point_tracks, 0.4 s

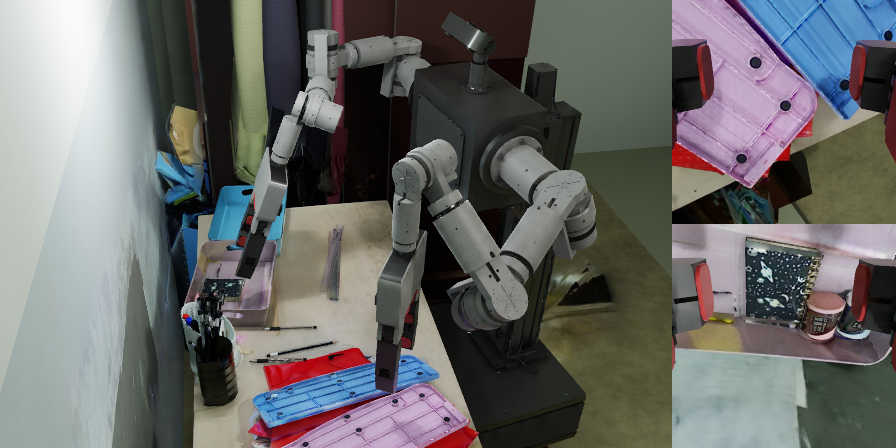R -238 86 1897, -34 80 49, 10 55 -83, 106. L 123 285 1512, 0 82 58, 40 -53 75, 106. Camera 1261, 0 -83 -56
0: (257.4, 219.8, 1.839)
1: (243.9, 243.3, 1.950)
2: (243.9, 271.9, 1.845)
10: (398.9, 319.1, 1.443)
11: (405.8, 342.6, 1.560)
12: (385.2, 383.5, 1.465)

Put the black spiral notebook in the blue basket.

0: (253.0, 226.6, 1.848)
1: (238.7, 249.3, 1.958)
2: (238.4, 278.2, 1.854)
10: (398.8, 319.0, 1.444)
11: (405.8, 342.5, 1.560)
12: (385.2, 383.4, 1.465)
